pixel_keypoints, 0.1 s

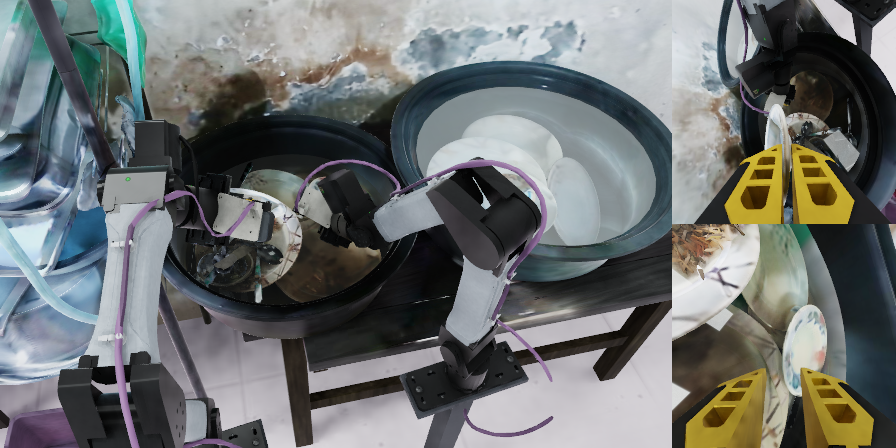R -6 -15 1169, -27 -12 96, 41 -91 1, 29. L -132 -13 872, 57 8 82, -17 99 1, 4. Camera 945, 0 -65 -76

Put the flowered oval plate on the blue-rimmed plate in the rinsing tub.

R516499514493502512505467511 L352474500412495500415476500
